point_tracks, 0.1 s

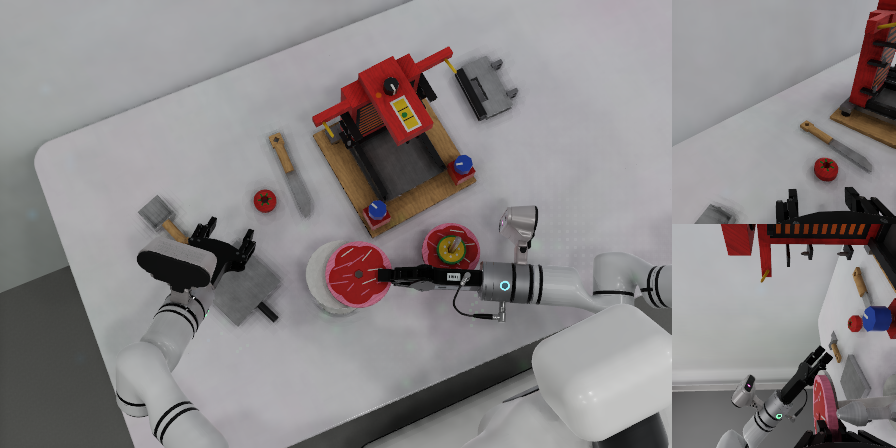R 69 75 1313, -100 -4 6, 5 24 97, 9. L -161 12 1383, 24 -56 79, 95 31 -7, 53. Camera 1420, 0 -23 -97
0: (468.1, 280.1, 1.306)
1: (383.9, 274.4, 1.299)
2: (383.9, 278.0, 1.327)
10: (200.9, 280.4, 1.288)
11: (252.1, 239.5, 1.380)
12: (206.9, 224.7, 1.386)

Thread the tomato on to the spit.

0: (469.0, 279.1, 1.304)
1: (384.7, 274.1, 1.302)
2: (384.7, 276.6, 1.322)
10: (202.6, 280.8, 1.289)
11: (253.5, 239.9, 1.381)
12: (208.4, 225.1, 1.387)
